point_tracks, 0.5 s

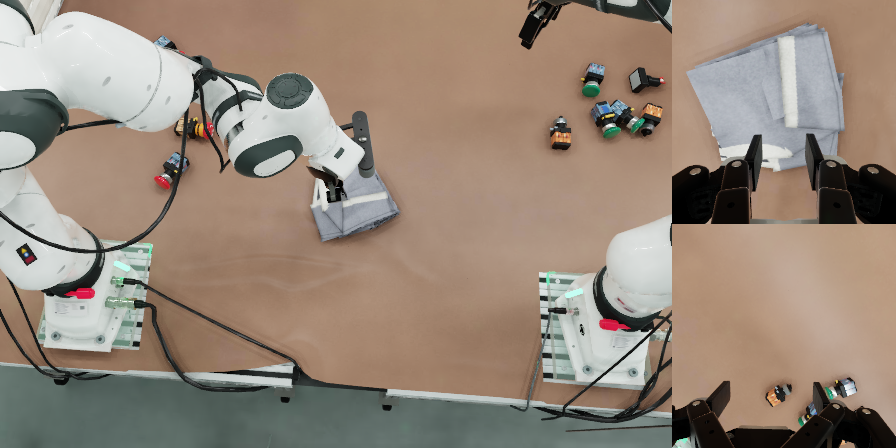R 405 -383 1179, 2 36 93, 65 -71 27, 89. L 8 -76 1204, 22 34 92, 10 92 -37, 36. Camera 1217, 1 -35 -94
0: (558.3, -11.6, 1.068)
1: (523.0, 49.8, 1.165)
2: (553.1, 15.7, 1.194)
10: (326.2, 161.0, 1.094)
11: (341.2, 199.1, 1.194)
12: (338.3, 174.3, 1.215)

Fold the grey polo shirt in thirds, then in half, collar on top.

0: (559.8, -8.5, 1.059)
1: (522.8, 52.5, 1.156)
2: (552.0, 17.5, 1.187)
10: (332.4, 164.9, 1.098)
11: (347.0, 202.0, 1.198)
12: (345.0, 176.9, 1.218)
